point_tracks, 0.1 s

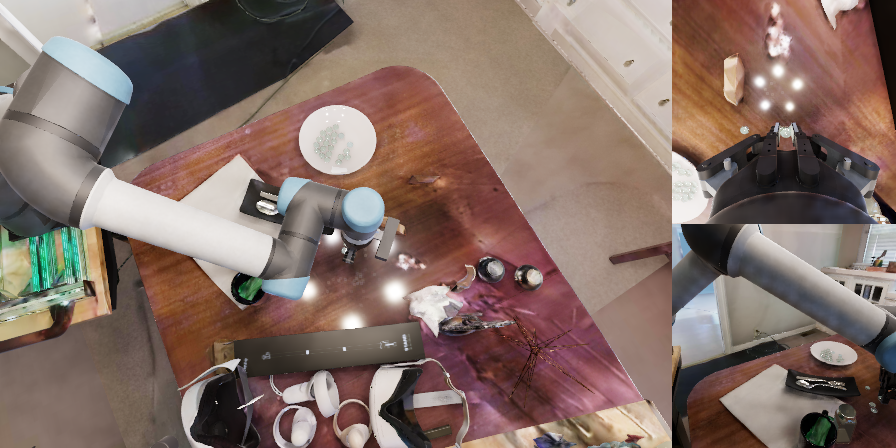R 47 50 910, -1 27 96, -33 91 -26, 18. Camera 948, 0 -27 -96
0: (357.6, 231.9, 0.795)
1: (356.8, 236.8, 0.915)
2: (352.0, 250.7, 0.905)

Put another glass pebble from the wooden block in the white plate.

0: (357.6, 230.9, 0.787)
1: (355.9, 239.3, 0.905)
2: (353.4, 246.6, 0.900)
